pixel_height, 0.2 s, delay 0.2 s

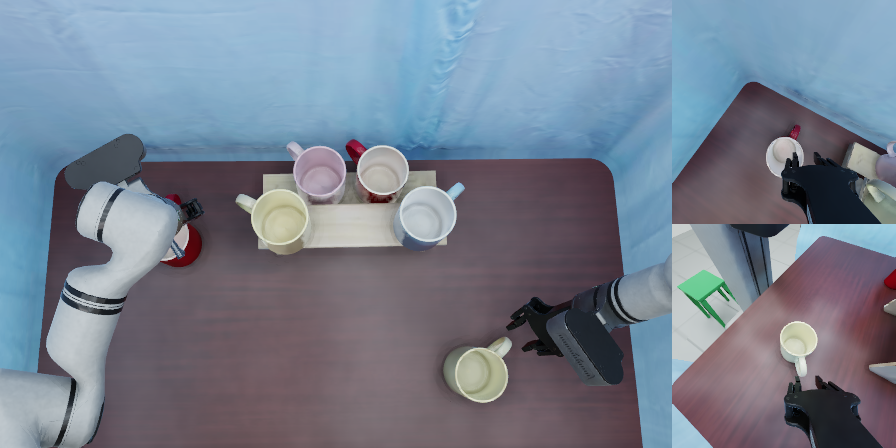R 290 888 0, -34 92 -21, -57 -2 82, 33. L -244 858 174, -10 98 19, 87 0 50, 34. Camera 983, 0 98 19, 100 0 0

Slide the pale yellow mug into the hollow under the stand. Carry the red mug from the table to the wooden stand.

R521334091496483501499 L180220126500500500499
